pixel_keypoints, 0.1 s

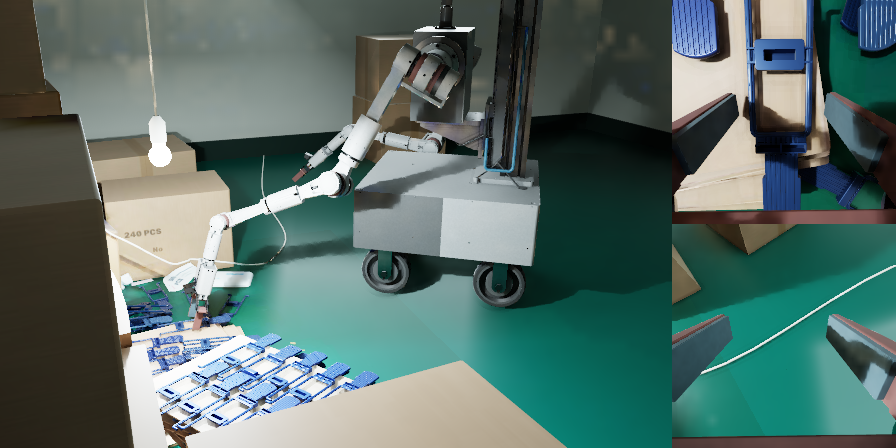R -170 -199 2770, -70 59 40, 28 -29 91, 78. L -426 293 1903, -28 93 23, -35 -32 88, 74. Base. Head 58 49. Camera 975, 0 -94 -34

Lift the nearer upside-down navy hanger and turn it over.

R480406500457436500465428500 L368591500355633503361657498 E499500
